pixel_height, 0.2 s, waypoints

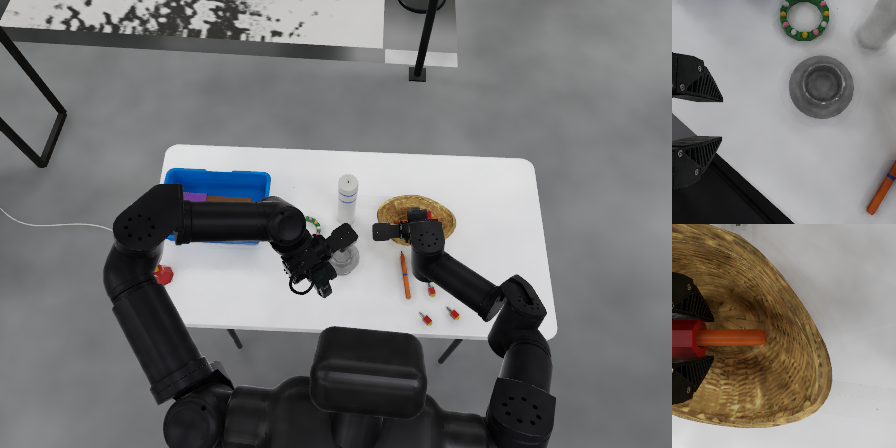R 262 1267 631, 15 86 49, -8 -48 87, 32. L -32 1109 376, -1 100 10, 60 9 -80, 33. Camera 1298, 1 90 44, 100 -1 0

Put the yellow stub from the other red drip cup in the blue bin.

R416222030501500500513 L317283189500500500501
